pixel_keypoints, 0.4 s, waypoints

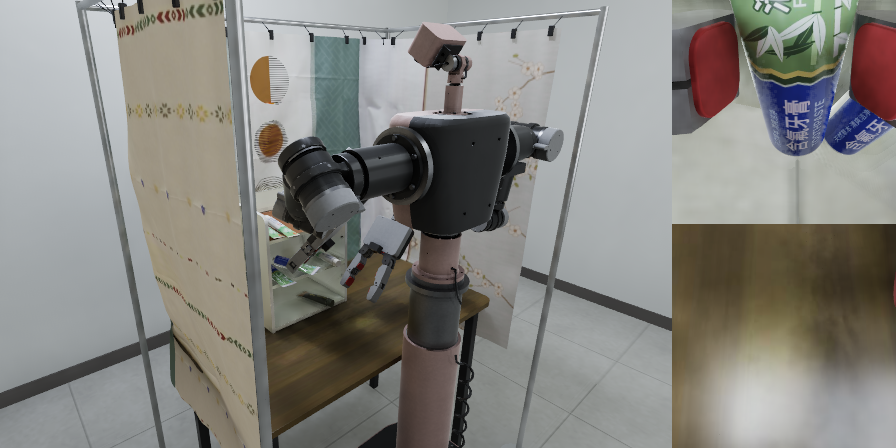R 71 220 1385, -50 85 -13, -64 -27 72, 106. L -133 136 1403, -57 62 54, -46 30 -83, 37. Camera 805, 0 -94 -34

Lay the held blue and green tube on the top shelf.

R539553500535611500509589500 L484524492459560496468552490
